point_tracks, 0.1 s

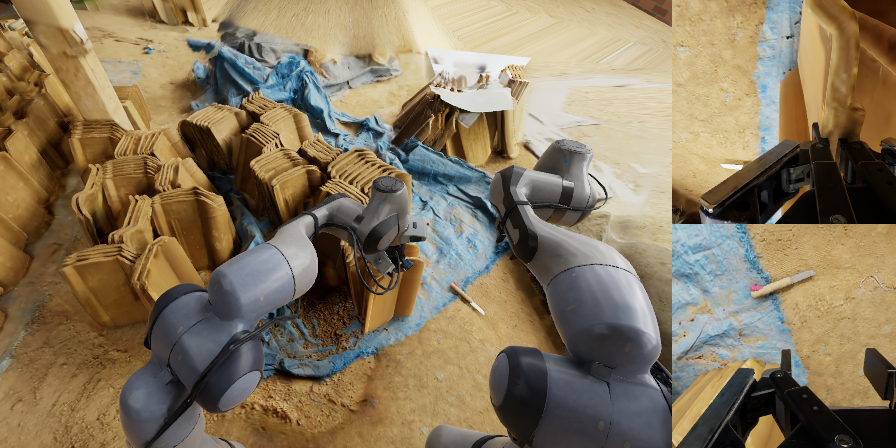R 481 70 903, 1 66 75, 30 71 -63, 60. L 171 135 960, 16 65 74, -62 -52 59, 9. Camera 1113, -1 -66 -75
0: (525.2, 220.3, 0.813)
1: (498.0, 238.3, 0.928)
2: (516.0, 259.9, 0.878)
10: (392.0, 244.9, 0.871)
11: (389.8, 266.2, 0.968)
12: (396.8, 272.0, 0.951)

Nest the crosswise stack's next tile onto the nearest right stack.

0: (525.2, 220.2, 0.813)
1: (497.9, 238.2, 0.929)
2: (516.1, 259.9, 0.878)
10: (397.3, 238.6, 0.859)
11: (396.6, 260.6, 0.955)
12: (401.6, 264.7, 0.943)
